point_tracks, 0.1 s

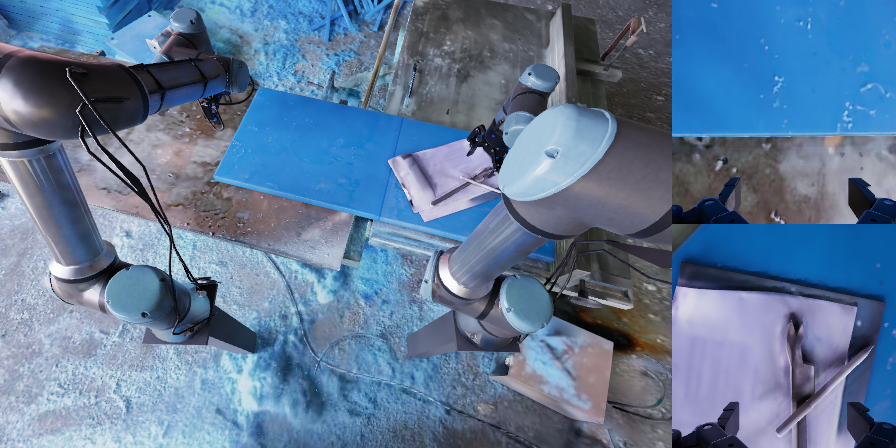R 432 -175 995, -5 47 88, 51 77 -38, 88. L -368 -361 1083, -2 44 90, -27 86 -43, 88. Camera 908, 2 -44 -90
0: (499.0, 137.9, 0.890)
1: (467.7, 153.6, 1.016)
2: (491.9, 178.7, 0.975)
10: (212.0, 83.8, 0.975)
11: (216.7, 125.9, 1.060)
12: (230.1, 102.1, 1.106)

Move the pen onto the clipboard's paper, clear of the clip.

0: (497.4, 144.1, 0.883)
1: (468.7, 156.9, 1.012)
2: (489.6, 184.2, 0.970)
10: (211.9, 83.8, 0.975)
11: (216.6, 125.9, 1.060)
12: (230.1, 102.2, 1.106)
